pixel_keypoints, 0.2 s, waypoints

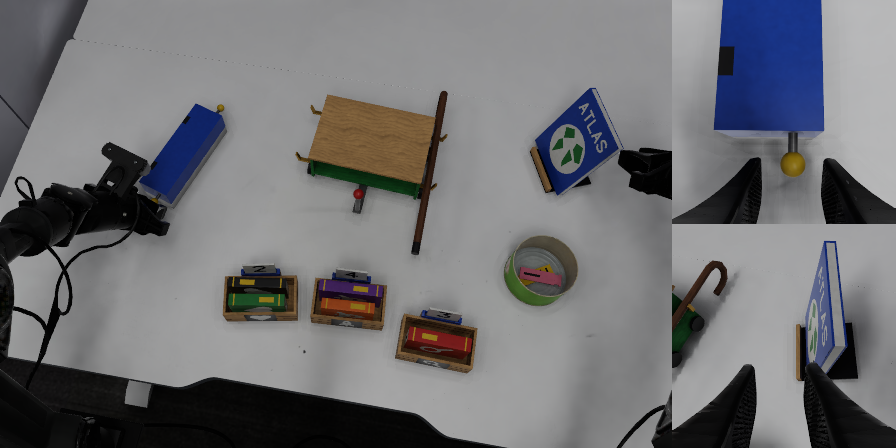R 410 -90 824, -36 -40 85, 93 -12 34, 23. L -302 -28 986, 23 -7 97, 89 43 -18, 32. Camera 944, 0 -38 -92

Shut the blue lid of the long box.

R868447500788404501810400499 L269481491328487491299465493
